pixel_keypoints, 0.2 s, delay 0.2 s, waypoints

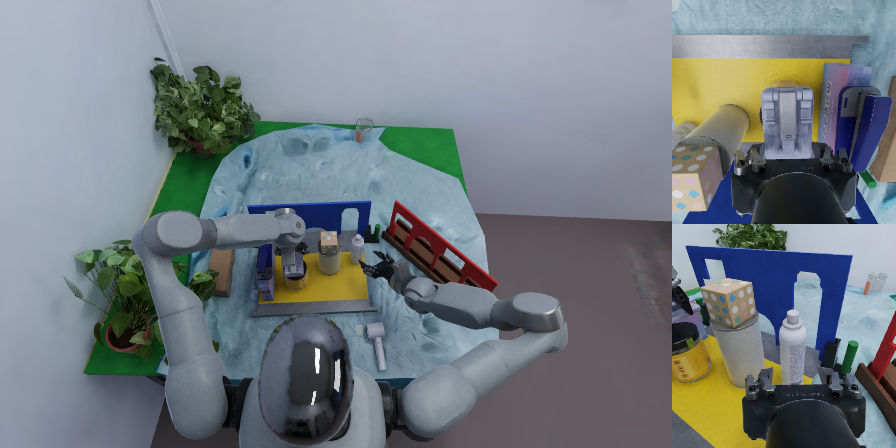R 111 117 1435, -48 -32 82, 84 -45 31, 64. L -149 107 1394, -3 32 95, -100 5 -5, 67. Camera 1397, 1 -55 -84

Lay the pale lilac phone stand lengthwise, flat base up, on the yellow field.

R550568500520558499541539501 L455530495451545496464543495
